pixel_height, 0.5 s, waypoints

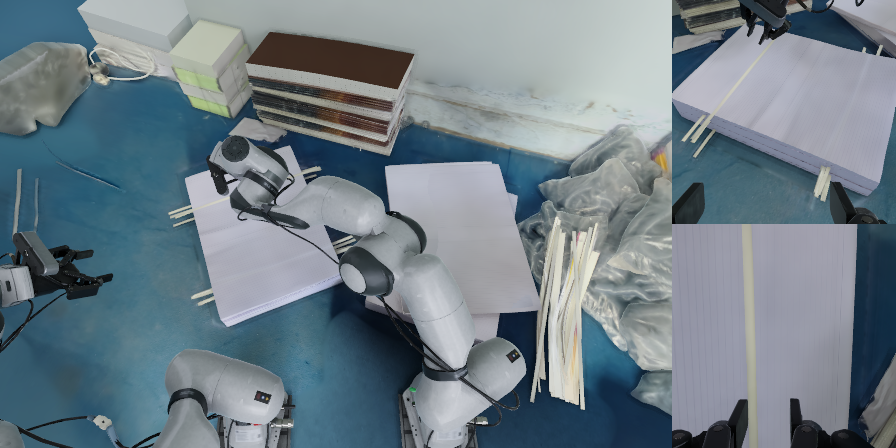R -299 1047 739, -15 91 40, -33 -42 84, 34. L -576 869 356, 50 69 52, 72 0 -69, 89. Camera 1237, 0 88 47, 100 1 0

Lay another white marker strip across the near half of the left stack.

R299161187494527499499 L103265368500500500500
